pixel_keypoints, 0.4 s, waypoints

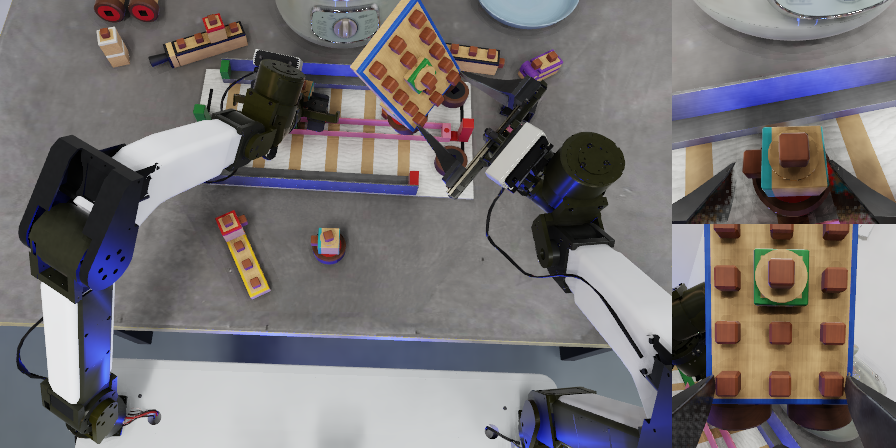R 134 -146 652, -74 -63 25, 62 -77 -13, 77. L -64 -210 892, 18 -43 89, 97 23 -9, 53. Camera 795, -1 -35 -94

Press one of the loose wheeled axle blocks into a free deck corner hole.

R602508485535416522572378528 L418334409464310418422298419
